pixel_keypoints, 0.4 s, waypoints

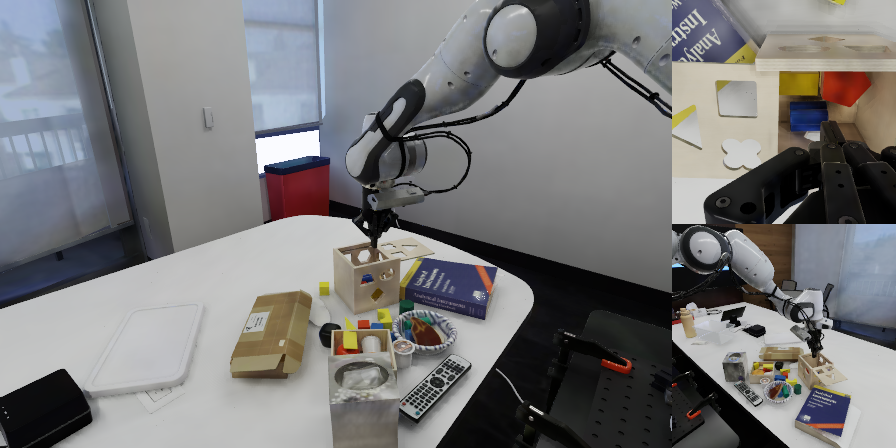R 103 51 1054, -1 89 45, -92 17 -35, 0. Camera 616, -3 -93 -37

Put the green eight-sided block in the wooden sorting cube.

R558456442565518453543525437
